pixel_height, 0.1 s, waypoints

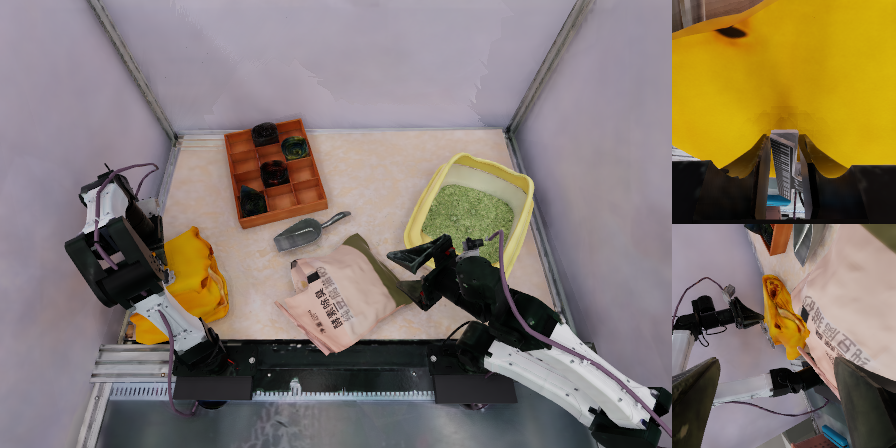R 112 733 311, -58 43 70, 27 90 -33, 88. L -487 866 401, 1 100 -5, 96 1 29, 19. Camera 970, -3 87 50, 100 3 0

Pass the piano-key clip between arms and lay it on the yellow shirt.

R399277208492496490501 L159258106501502501521
